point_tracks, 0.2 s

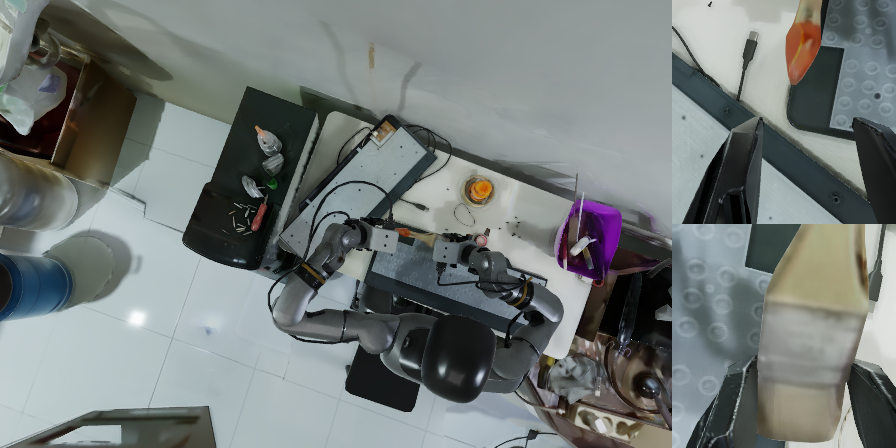R 277 50 1146, -37 -21 90, 16 -97 -17, 38. L 115 19 1077, 63 -5 77, -12 98 16, 39. Camera 1243, -1 -11 -99
0: (474.3, 256.4, 1.037)
1: (441.7, 254.2, 1.150)
2: (446.1, 232.4, 1.141)
10: (353.8, 235.5, 0.984)
11: (382.1, 243.7, 1.082)
12: (385.4, 219.9, 1.072)

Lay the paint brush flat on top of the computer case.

0: (468.3, 253.6, 1.036)
1: (437.0, 242.7, 1.144)
2: (438.5, 235.2, 1.140)
10: (359.5, 234.0, 0.983)
11: (386.3, 243.2, 1.082)
12: (391.0, 219.3, 1.071)
